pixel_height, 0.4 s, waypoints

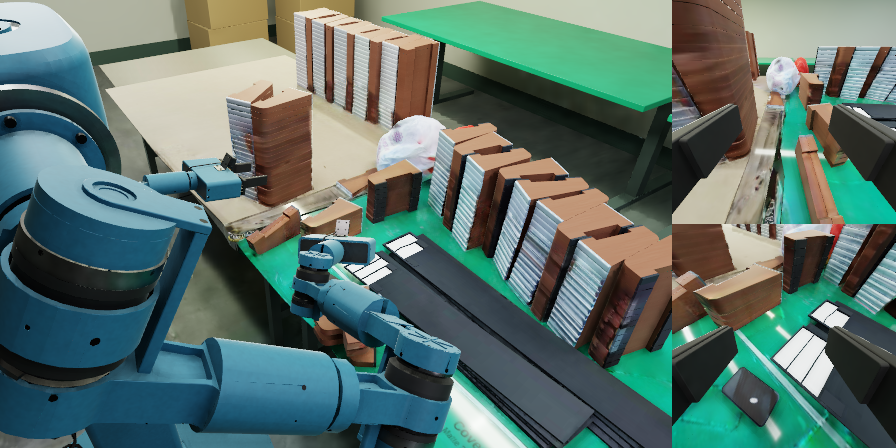R 28 686 890, 21 52 83, 98 -7 -20, 72. L -201 615 1079, 79 21 57, 59 -1 -81, 72. Camera 801, 0 58 82, 100 0 0

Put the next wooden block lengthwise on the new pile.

R315212122503531505500 L254174186
